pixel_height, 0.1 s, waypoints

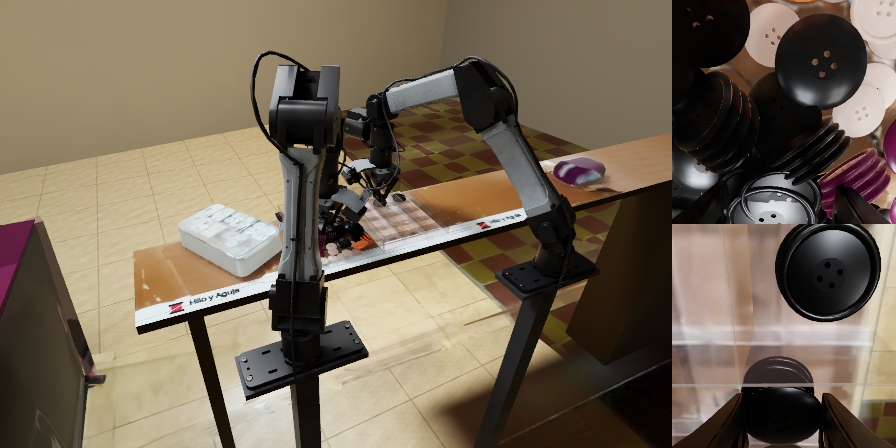R 113 542 974, 1 100 0, -39 0 92, 35. L -25 539 817, -1 100 -1, -43 -1 -90, 49. Camera 578, 0 55 84, 100 0 0

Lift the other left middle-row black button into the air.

R380196030499501499493 L326228034498500500501
